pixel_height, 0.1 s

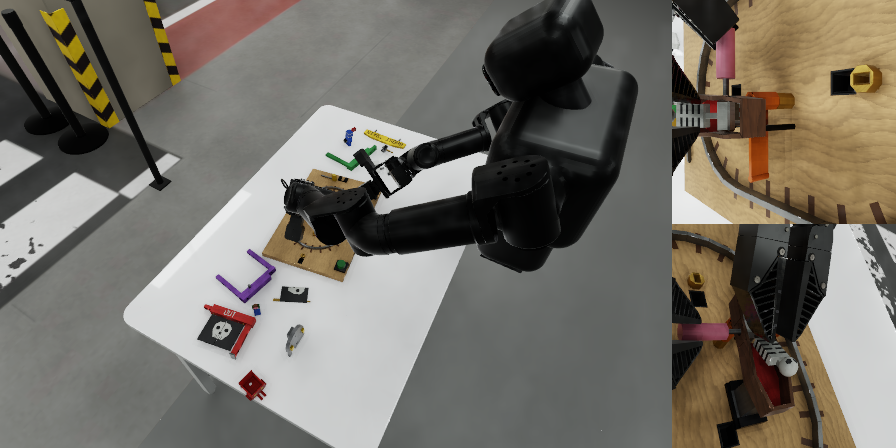R -5 1017 883, -79 61 -8, 31 51 81, 12. L -53 995 913, 22 72 66, -94 -3 34, 15. Camera 1082, 0 78 63, 100 0 0

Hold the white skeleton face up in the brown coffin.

R332210066500500500488 L319200088500500500485
